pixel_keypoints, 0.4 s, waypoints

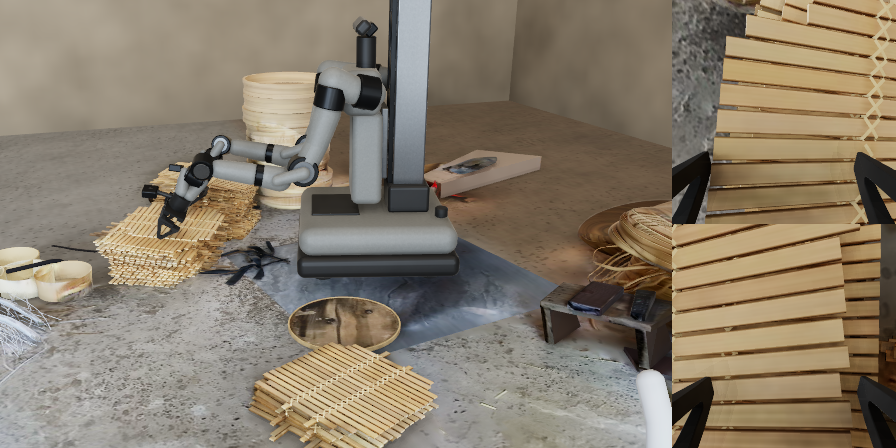R -509 -63 2307, -57 82 12, 7 -10 99, 90. L -515 9 2064, -57 69 45, -3 -56 83, 90. Base. Camera 908, 0 -94 -34

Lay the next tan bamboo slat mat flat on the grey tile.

R368428500344474502353470498 L347462500332490498325519502 B481506495
